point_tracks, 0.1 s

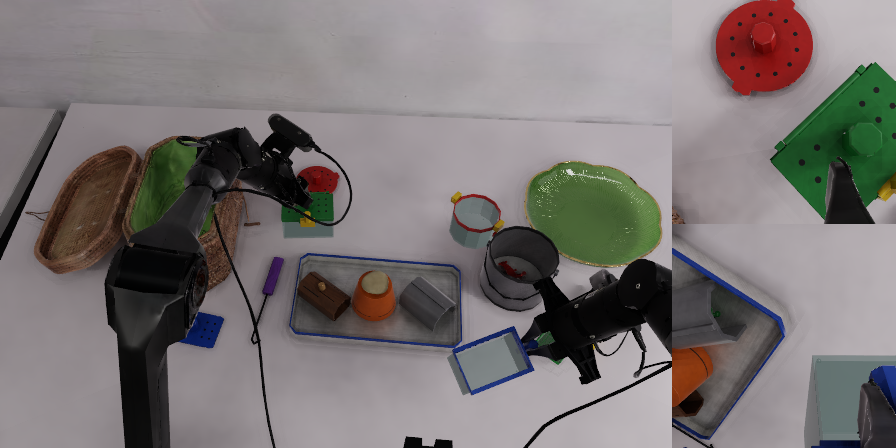R 278 170 918, -39 43 82, 36 88 -29, 13. L -70 -56 1110, 37 21 91, 73 54 -42, 38. Camera 957, 0 -62 -78
0: (593.8, 318.3, 0.821)
1: (528.0, 333.8, 0.923)
2: (538.5, 355.6, 0.914)
10: (262.1, 171.1, 1.002)
11: (307.1, 200.0, 1.098)
12: (283.4, 182.4, 1.122)

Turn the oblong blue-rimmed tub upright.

0: (599.3, 314.7, 0.843)
1: (537.4, 343.8, 0.937)
2: (542.8, 356.9, 0.928)
10: (262.1, 171.1, 1.002)
11: (306.9, 199.8, 1.099)
12: (283.6, 182.6, 1.122)
